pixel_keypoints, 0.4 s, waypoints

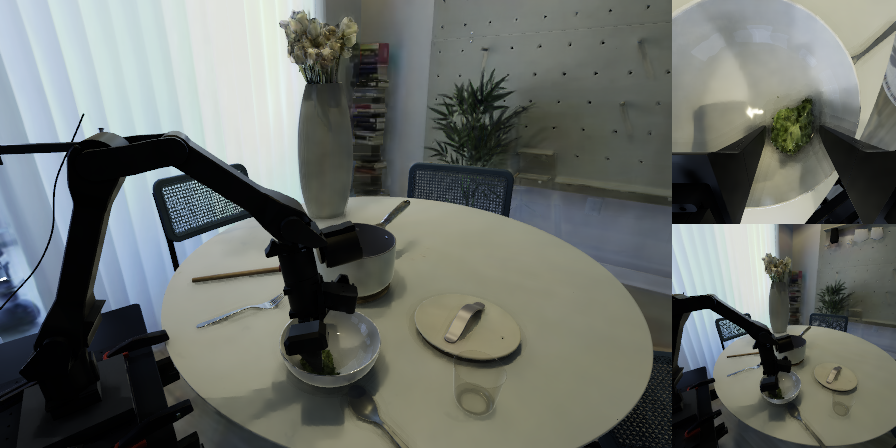R -31 221 621, 19 96 22, 0 23 -97, 61. Camera 488, -1 -92 -39

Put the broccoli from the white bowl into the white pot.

R469606507484683502482721512
